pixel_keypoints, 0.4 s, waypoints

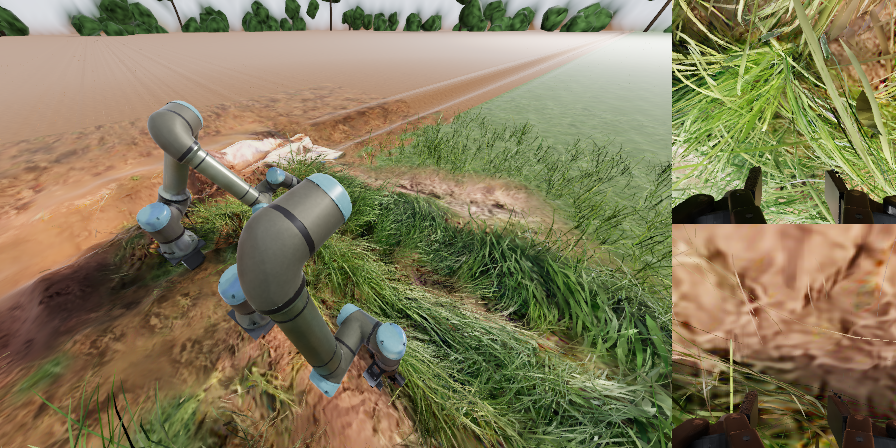R 169 528 705, 8 76 65, -66 -45 61, 55. L -167 -203 1194, 39 7 92, -92 6 38, 49. Camera 969, 0 -70 -71

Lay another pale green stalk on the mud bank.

R550704500557736495538704505 L469452567475458558482457565
